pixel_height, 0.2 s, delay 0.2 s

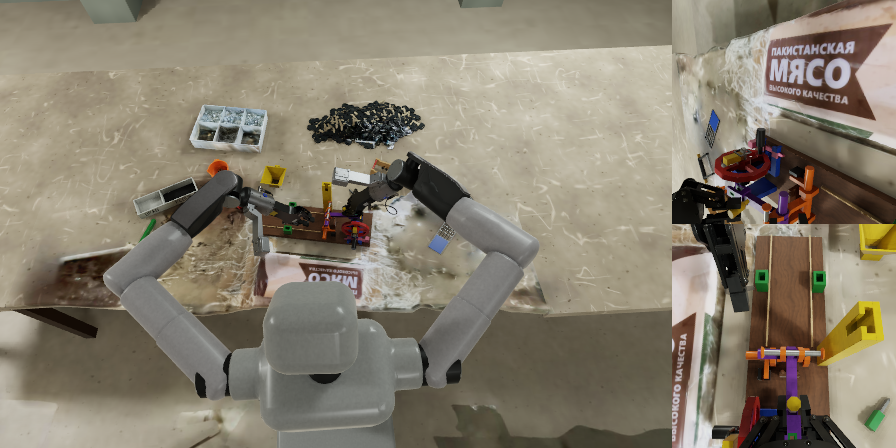R 20 1031 612, -57 82 6, 12 0 99, 12. L -96 1025 570, 73 68 3, -68 73 0, 19. Camera 1145, -1 88 48, 100 1 0

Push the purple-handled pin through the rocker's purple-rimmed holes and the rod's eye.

R345210112501500505488 L304223124501495498499
